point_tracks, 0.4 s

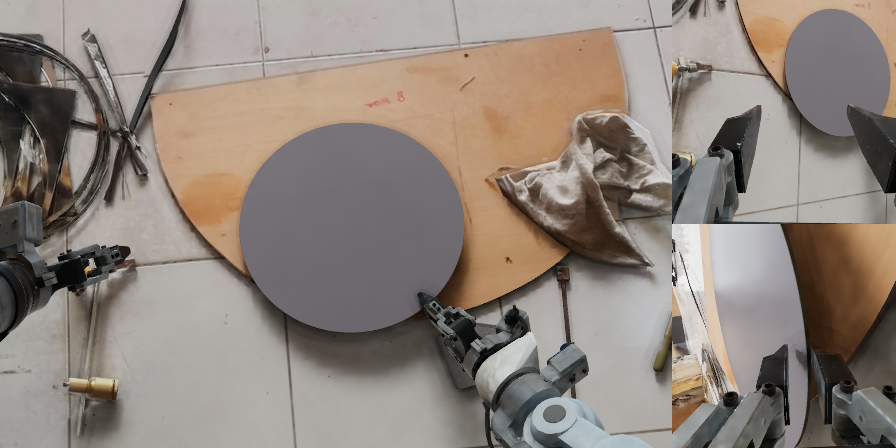R 123 107 1324, -49 -49 72, 32 67 67, 16. L -254 37 1042, 34 -18 93, 89 -25 -37, 55. Camera 1331, 0 -31 -95
0: (476.7, 351.9, 1.237)
1: (421.6, 293.4, 1.312)
2: (428.1, 309.2, 1.336)
10: (34.4, 283.3, 0.931)
11: (131.3, 249.5, 1.028)
12: (76.3, 265.5, 1.056)

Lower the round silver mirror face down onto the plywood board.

0: (480.9, 363.3, 1.243)
1: (425.1, 303.0, 1.315)
2: (432.8, 321.4, 1.344)
10: (34.4, 283.3, 0.931)
11: (131.3, 249.6, 1.028)
12: (76.2, 265.6, 1.056)
